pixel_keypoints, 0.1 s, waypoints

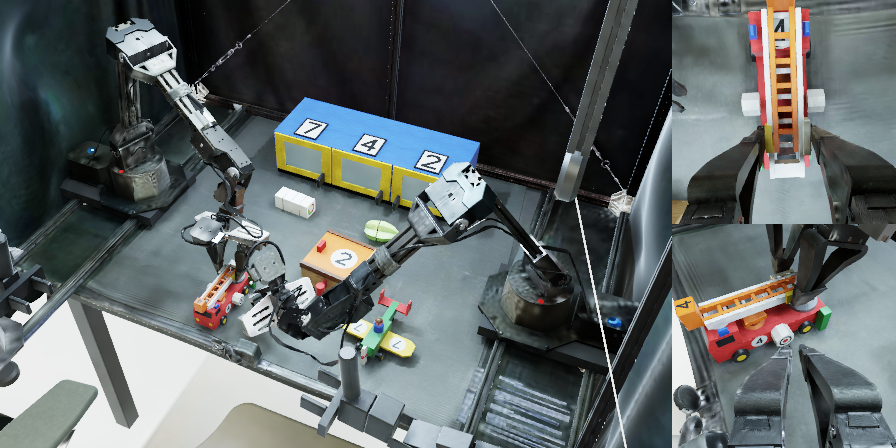R -159 140 1327, -56 -16 81, 77 -45 45, 4. L -217 99 1385, -17 90 40, -90 -30 31, 35. Camera 1076, 0 -73 -68

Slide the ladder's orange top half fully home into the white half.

R439644477403624479411616477 L400493502390570498399575506
